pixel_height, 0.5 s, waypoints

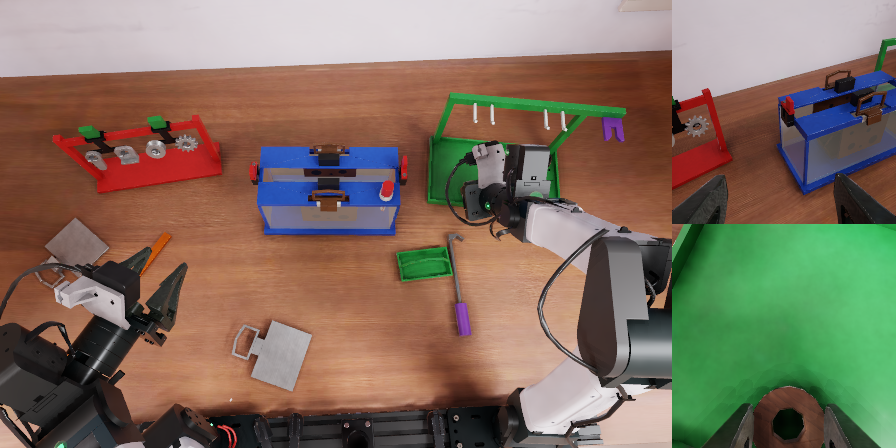R 266 776 364, -14 82 56, 97 0 24, 32. L -229 548 151, 39 20 90, 91 2 -40, 50. Camera 797, 0 94 35, 100 0 0

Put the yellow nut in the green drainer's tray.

R475187037502500500513
